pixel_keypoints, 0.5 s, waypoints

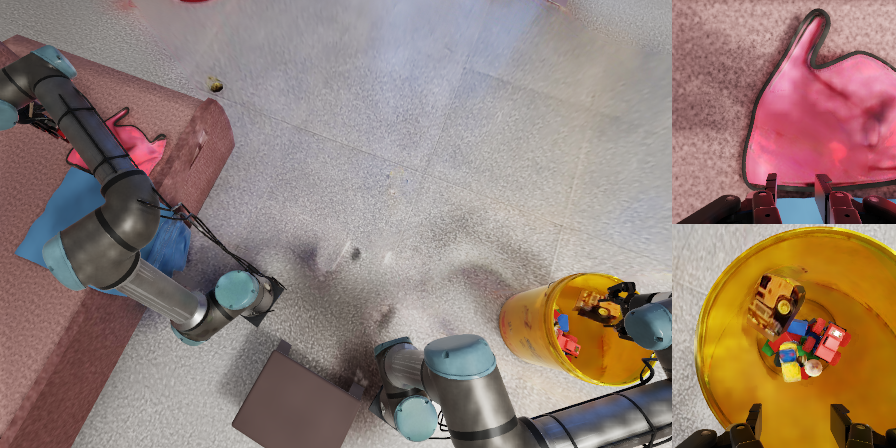R 708 233 902, 0 29 96, 1 96 -29, 59. L -807 -259 1015, 0 29 96, 93 36 -11, 35. Camera 1386, 0 -29 -96

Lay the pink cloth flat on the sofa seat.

R808629500765608501772658499 L193322412241369421221357423
